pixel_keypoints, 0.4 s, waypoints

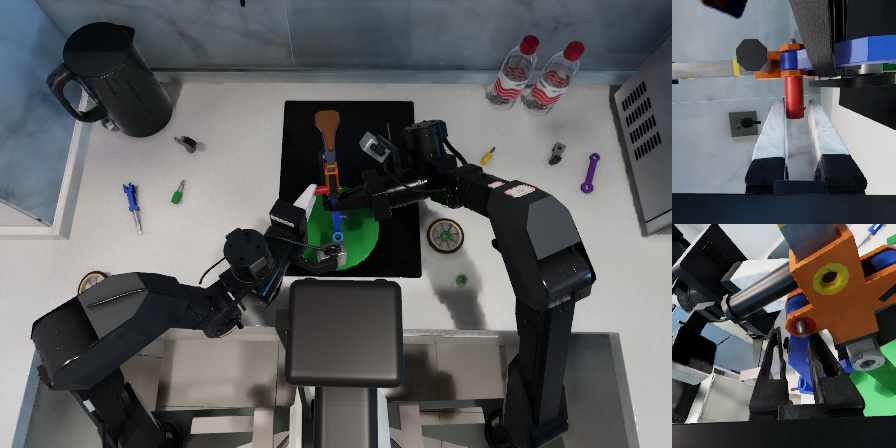R 4 -32 767, -96 26 6, -7 -45 89, 13. L -40 -52 751, 40 -79 47, -2 51 86, 12. Camera 929, -1 -32 -95

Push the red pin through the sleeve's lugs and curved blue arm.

R570445498503476507502468491 L442541498476465506475442489
